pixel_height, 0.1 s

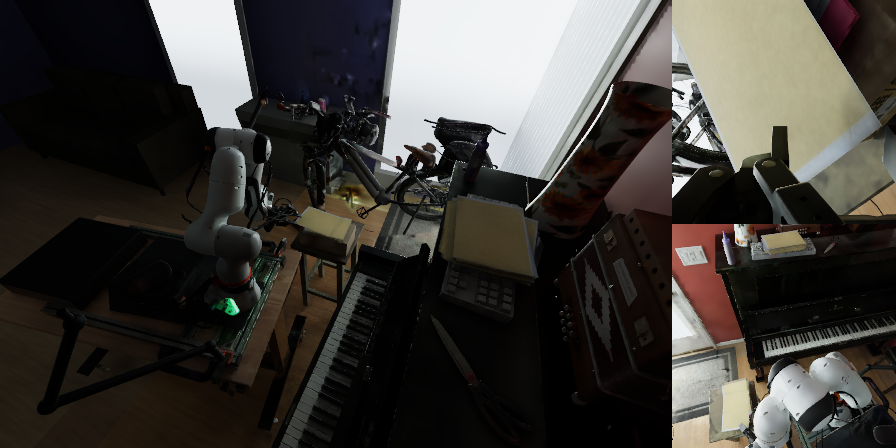R -209 1092 1151, 79 57 22, -55 82 -15, 53. Camera 1102, 0 70 71, 100 0 0

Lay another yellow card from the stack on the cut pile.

R298220009500500499501
